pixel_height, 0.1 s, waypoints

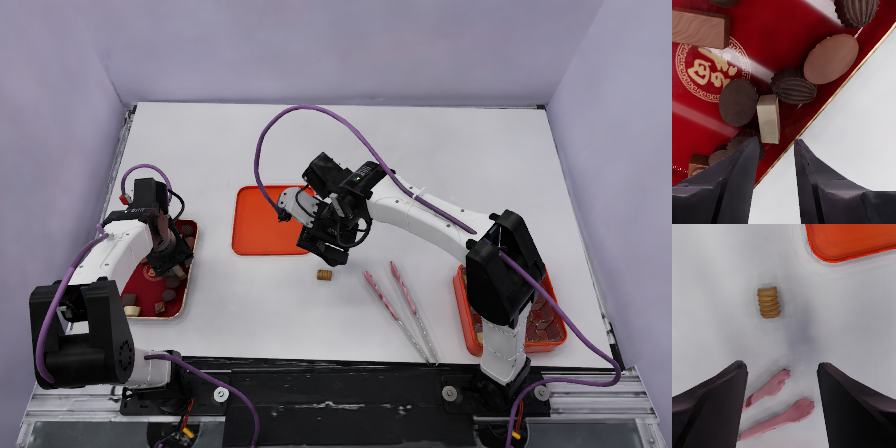R -6 843 449, -36 93 8, 23 0 97, 50. L -338 901 443, -17 93 31, 83 -4 55, 25. Camera 951, 0 86 52, 100 0 0

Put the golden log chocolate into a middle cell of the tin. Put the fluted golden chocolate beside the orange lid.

R322257084499490499501 L171261050504493505499
